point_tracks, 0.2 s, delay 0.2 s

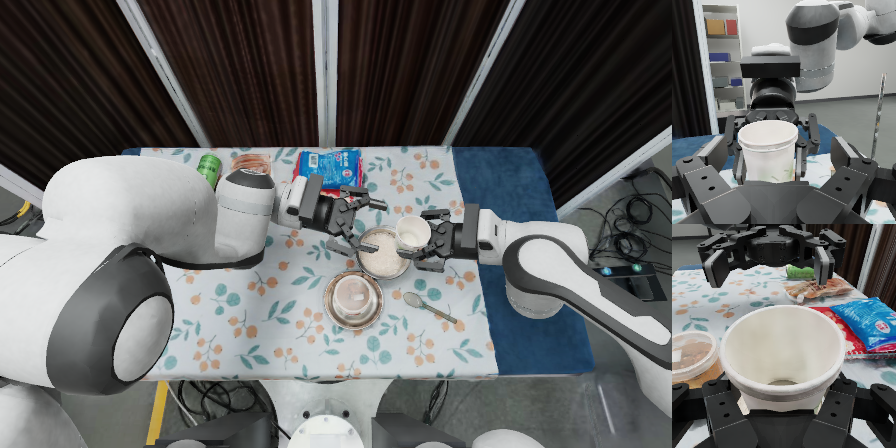R 150 31 817, -89 -3 45, 22 -90 38, 59. L 89 7 760, 97 23 -3, -23 91 -35, 85. Camera 882, 2 -39 -92
0: (461.9, 241.0, 0.763)
1: (401.9, 255.0, 0.802)
2: (407.3, 222.0, 0.832)
10: (322.6, 213.7, 0.764)
11: (374.7, 251.4, 0.742)
12: (384.4, 204.5, 0.778)

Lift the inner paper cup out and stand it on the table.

0: (461.9, 240.9, 0.763)
1: (401.9, 254.9, 0.802)
2: (407.4, 221.9, 0.832)
10: (327.9, 210.1, 0.779)
11: (379.2, 246.4, 0.750)
12: (389.0, 201.0, 0.790)
